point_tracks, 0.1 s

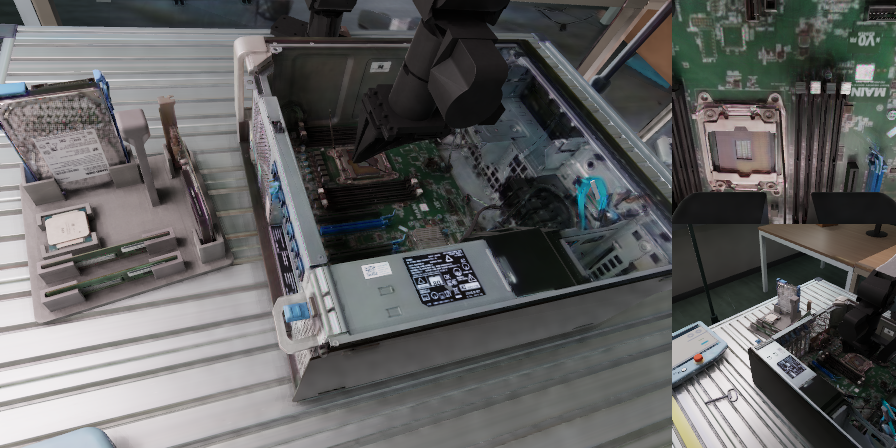R 31 -94 561, -22 53 82, 26 84 -48, 1. Camera 476, 18 -57 -80
0: (386.3, 84.4, 0.463)
1: (356.3, 149.6, 0.566)
2: (360.7, 161.3, 0.556)

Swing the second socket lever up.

0: (419.5, 56.8, 0.448)
1: (385.8, 131.5, 0.550)
2: (390.6, 142.2, 0.540)
